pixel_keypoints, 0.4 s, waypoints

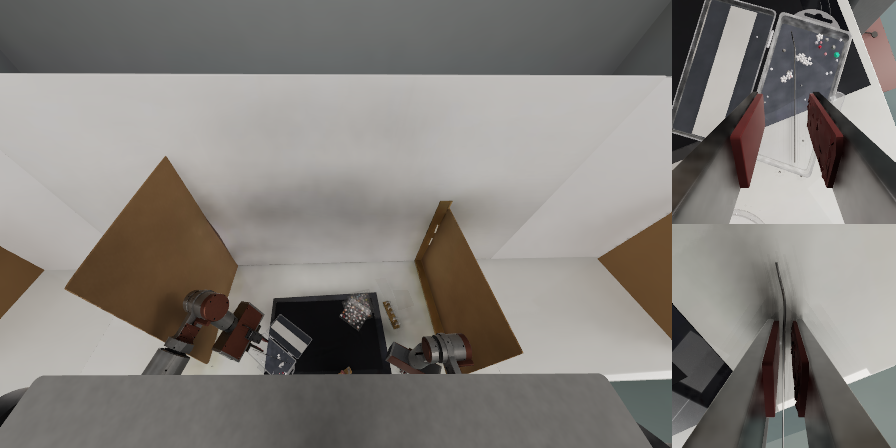R 242 523 820, -1 66 75, 89 35 -30, 7. L -257 417 790, 39 70 60, -31 71 -63, 25. Base. Camera 970, 1 -66 -75

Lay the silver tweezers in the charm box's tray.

R578705484566714485571717488 L404658500422692496431667504 B500500500
